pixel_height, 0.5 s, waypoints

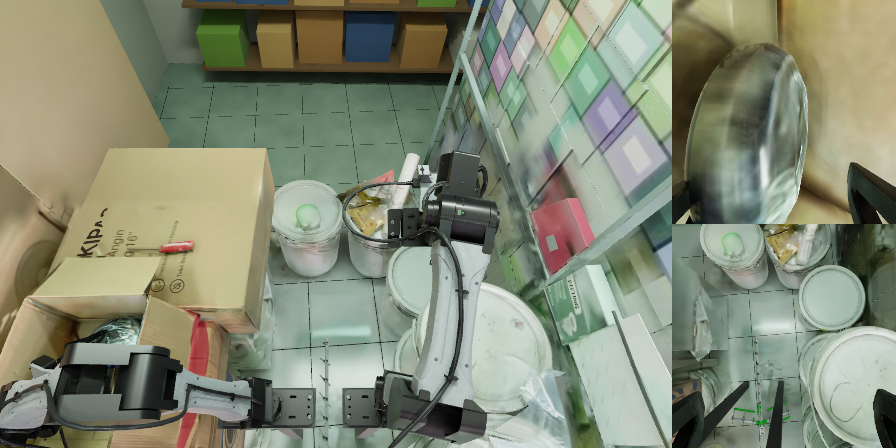R 172 597 367, -1 88 47, 100 0 1, 98. L -485 824 196, -2 62 79, -1 -79 62, 76. Camera 1041, 1 84 54, 100 -2 0

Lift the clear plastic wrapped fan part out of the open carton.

R420230445500500500501 L112342210500499497499
